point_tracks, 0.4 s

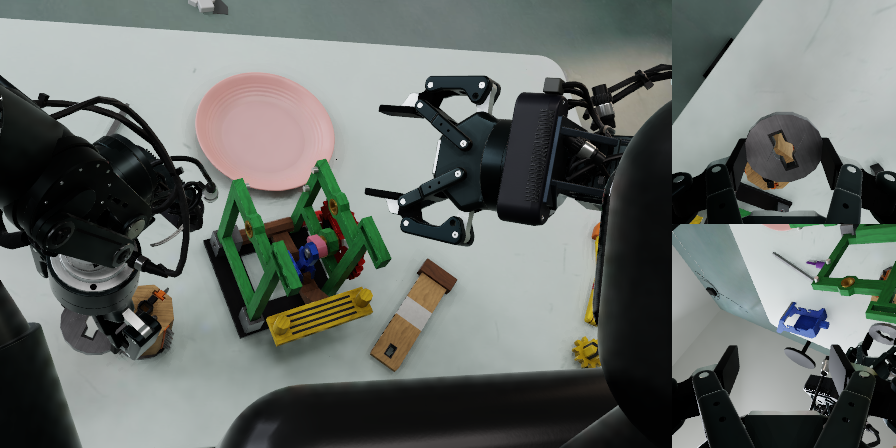R 41 -66 670, -81 -16 57, -18 98 2, 72. L -244 99 747, -27 46 85, -75 -65 12, 67. Camera 857, 27 -45 -85
0: (504.2, 166.0, 0.602)
1: (389.5, 101.5, 0.669)
2: (371.7, 201.4, 0.671)
10: (95.0, 273.8, 0.645)
11: (65.2, 292.9, 0.752)
12: (126.2, 350.5, 0.742)

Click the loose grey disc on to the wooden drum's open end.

0: (503.9, 166.1, 0.602)
1: (389.3, 101.3, 0.669)
2: (371.4, 201.5, 0.671)
10: (128.8, 258.5, 0.660)
11: (106.1, 279.0, 0.769)
12: (143.7, 333.7, 0.754)
